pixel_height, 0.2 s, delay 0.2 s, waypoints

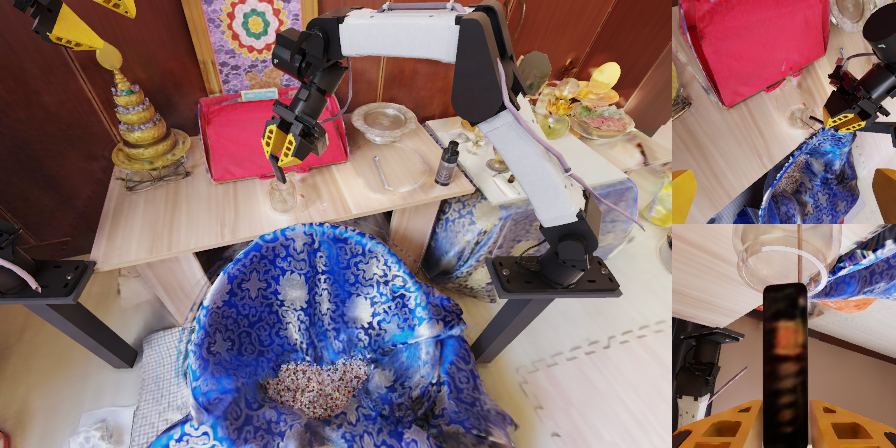R -103 368 491, -51 66 -55, 79 12 -60, 21. L -326 164 529, 54 77 33, 84 -50 -21, 90. Camera 500, 1 75 67, 100 -1 0

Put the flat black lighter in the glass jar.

R281166111498499500480 L109024337500500500501
